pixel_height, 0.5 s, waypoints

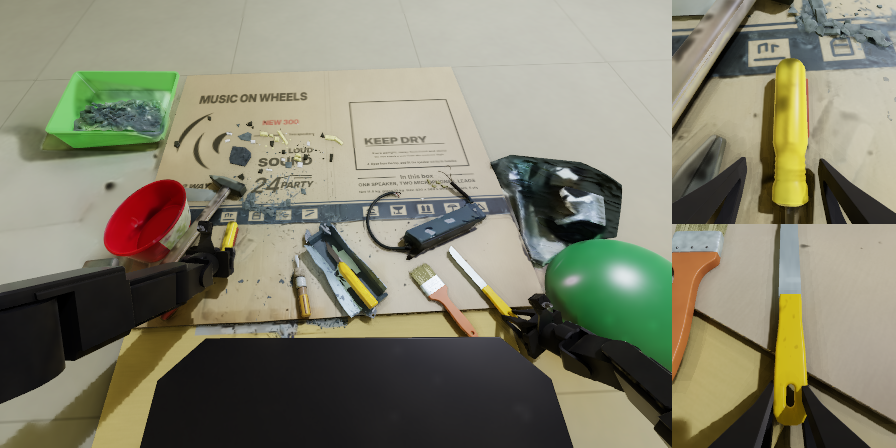R 414 737 168, -37 71 59, 84 0 54, 19. L -308 728 335, 3 74 67, 100 1 -5, 55. Base. Camera 757, 0 86 50, 100 1 0

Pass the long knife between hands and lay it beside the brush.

R510317020500500500516 L223253028500500500460 B500500501
